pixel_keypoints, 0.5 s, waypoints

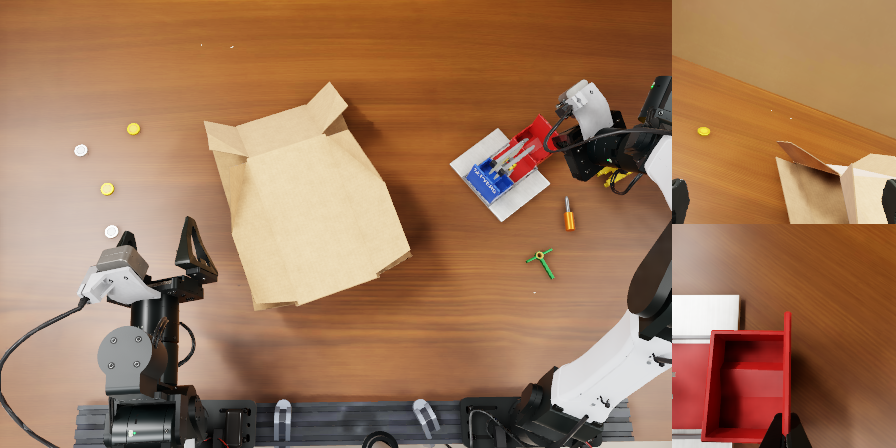R 365 -135 924, -35 -22 91, 80 -57 17, 3. L -231 13 740, -7 -93 37, 94 -19 -29, 92. Camera 896, 0 -30 -95

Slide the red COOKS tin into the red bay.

R765407496704400497712391497 L320651500361503500289527500
